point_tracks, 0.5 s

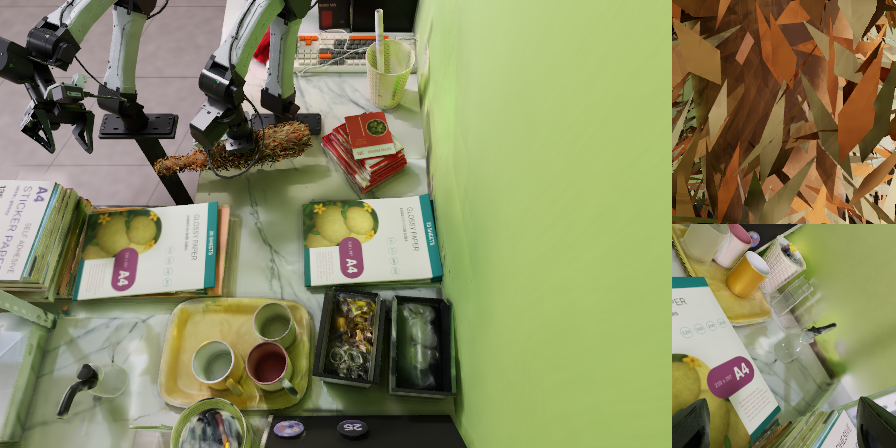R -537 -158 910, 49 86 -14, -49 14 -86, 74. L -230 -186 1141, 3 41 91, -21 -89 40, 42. Camera 1014, 0 -45 -89
0: (47.2, 97.6, 0.927)
1: (93.0, 146.3, 0.950)
2: (46.6, 145.9, 0.870)
10: (234.4, 121.7, 1.032)
11: (244.1, 140.8, 1.154)
12: (247.2, 160.9, 1.129)

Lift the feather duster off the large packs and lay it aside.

0: (50.4, 101.1, 0.935)
1: (95.6, 148.1, 0.952)
2: (55.1, 139.1, 0.864)
10: (235.3, 131.9, 1.072)
11: (243.3, 154.7, 1.188)
12: (245.8, 166.9, 1.171)
